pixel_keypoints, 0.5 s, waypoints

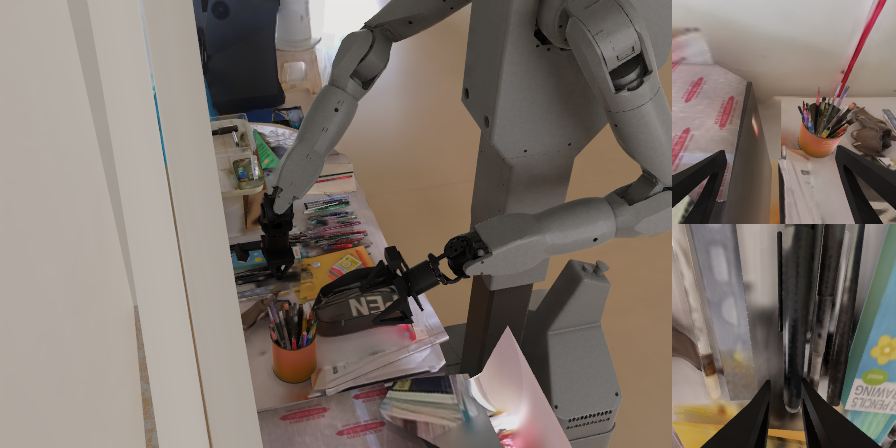R -148 124 2124, -3 78 63, -27 -61 74, 24. L 72 164 1704, -88 47 11, -24 -62 74, 89. Base. Head -25 62. Camera 1469, 0 -77 -64

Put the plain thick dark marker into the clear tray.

R441521499443582500440568498 L587578499528593500543648500 B500500500 E500498
